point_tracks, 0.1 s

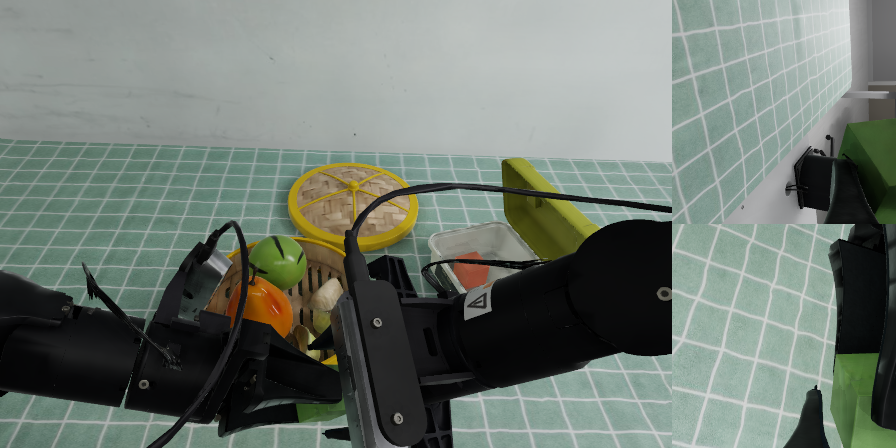R 0 121 363, -67 42 61, -17 -89 42, 58. L -18 128 364, 89 29 34, 45 -57 -69, 37. Camera 530, 2 -74 -67
0: (471.0, 341.3, 0.290)
1: (345.3, 441.0, 0.346)
2: (327.1, 333.9, 0.379)
10: (148.6, 363.5, 0.323)
11: (329.2, 380.6, 0.344)
12: (297.5, 405.7, 0.384)

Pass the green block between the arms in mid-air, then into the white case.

0: (466.8, 343.4, 0.295)
1: (343.5, 434.9, 0.353)
2: (327.0, 344.1, 0.381)
10: (148.5, 363.4, 0.323)
11: (327.5, 381.6, 0.346)
12: (298.5, 404.5, 0.382)
